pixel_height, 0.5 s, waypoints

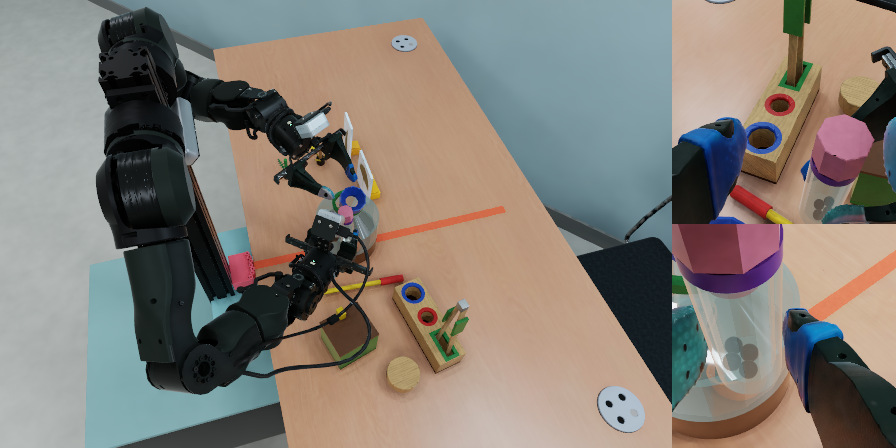R 20 738 495, 44 30 85, 89 -4 -45, 26. L 9 644 531, 69 26 -68, -70 0 -71, 49. Camera 922, 0 82 57, 100 0 0

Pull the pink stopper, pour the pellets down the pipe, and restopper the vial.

R357229196498505505474 L340185278500500500499
